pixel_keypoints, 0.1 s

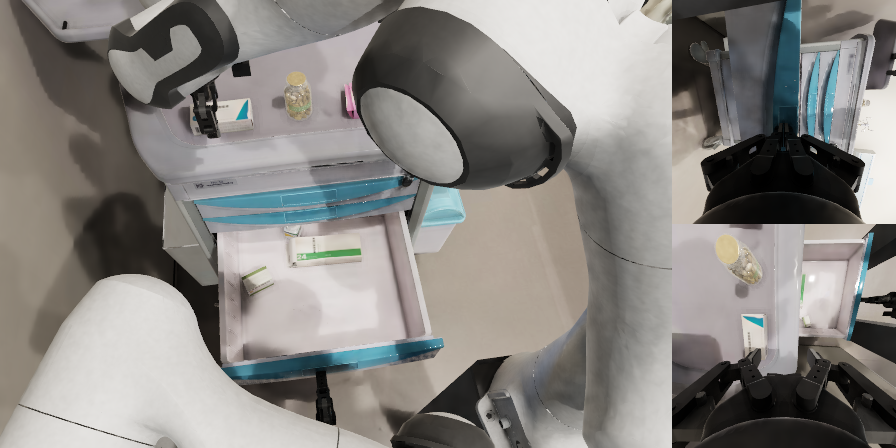R -207 -186 831, -3 42 91, 15 90 -41, 72. L -30 326 1033, -13 -78 61, -1 -61 -79, 1. Camera 769, 0 -47 -88

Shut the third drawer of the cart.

R376247383393297404396375392 L491782523484695525484700520
